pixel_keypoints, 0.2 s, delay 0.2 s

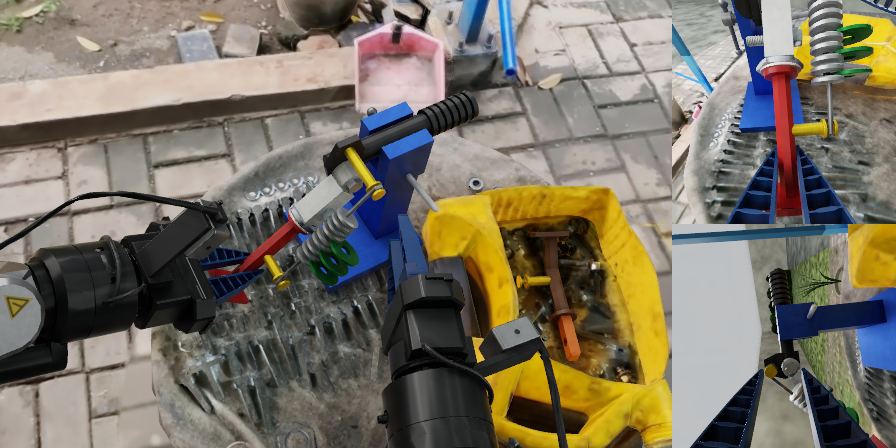R 60 14 742, -10 -81 57, -14 58 80, 37. L -96 47 836, 74 -11 66, 47 79 -39, 16. Camera 849, 7 -50 -87

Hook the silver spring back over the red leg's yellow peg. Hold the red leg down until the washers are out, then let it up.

R599612454597473525550541491 L328613555431580536423559529
